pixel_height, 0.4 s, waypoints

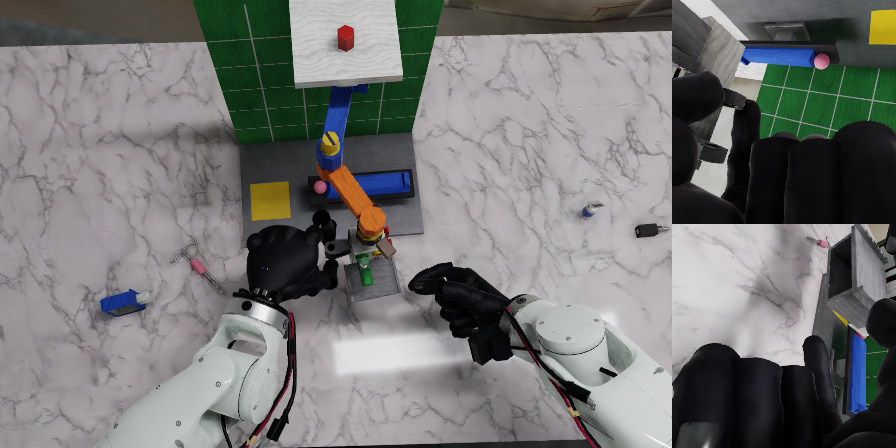R 119 1000 207, -96 -9 26, 2 -96 -26, 39, tips -22 -131 200, -10 -176 195, -30 -137 94, -13 -136 82, 2 -128 80. L -5 964 253, 74 65 16, -18 -4 98, 16, tips -27 154 183, -18 167 177, -29 139 86, -18 136 76, 1 130 70. Camera 1124, 0 96 29, 100 0 0

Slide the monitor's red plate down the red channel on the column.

R430294115531483496508t499501500i499499501 L333252161500500500484t500500500i500500500
